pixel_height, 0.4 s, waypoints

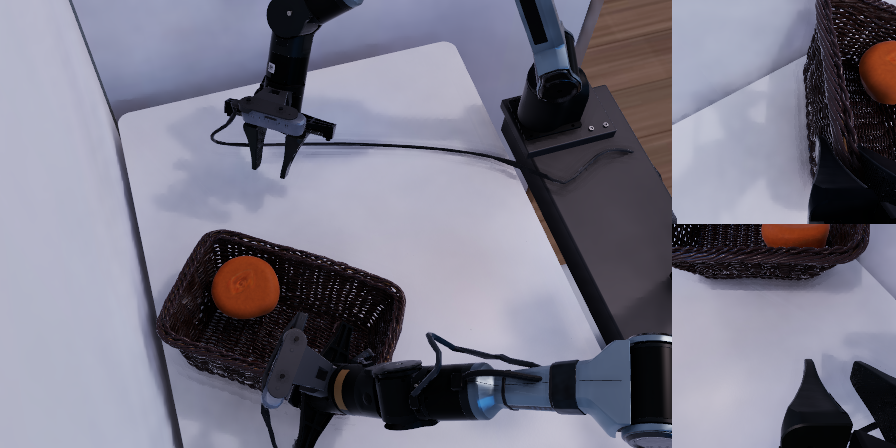R -93 1019 687, -17 80 -57, -96 0 29, 37. L -60 1018 355, -60 74 31, 32 -13 94, 14. Camera 1112, 0 87 50, 100 0 0

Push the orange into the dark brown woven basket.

R272165093500500500499 L288395088508500496486
